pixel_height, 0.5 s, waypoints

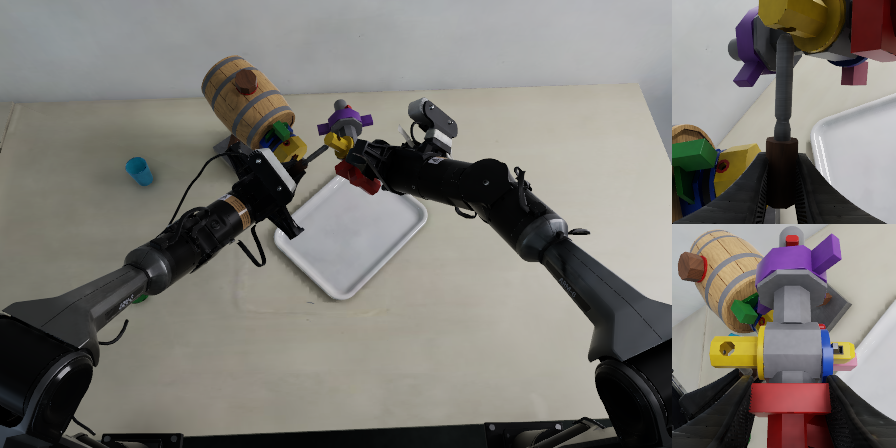R 42 616 407, -63 55 56, 68 73 4, 42. L -70 661 418, 55 39 74, 58 46 -67, 16. Camera 857, 0 90 44, 100 0 0

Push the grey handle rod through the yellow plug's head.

R365161241500500500486 L297169201500500500485
